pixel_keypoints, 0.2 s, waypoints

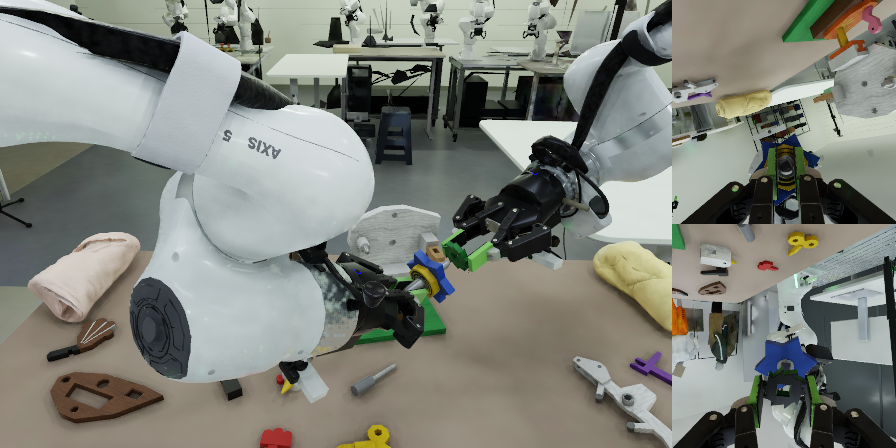R 167 39 617, -79 55 -28, 53 37 -76, 41. L 90 86 582, 60 6 80, -61 -60 51, 16. Camera 541, 0 -89 -45

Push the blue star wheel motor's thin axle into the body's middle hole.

R685471496618539472629549522 L515612502565593495576610509
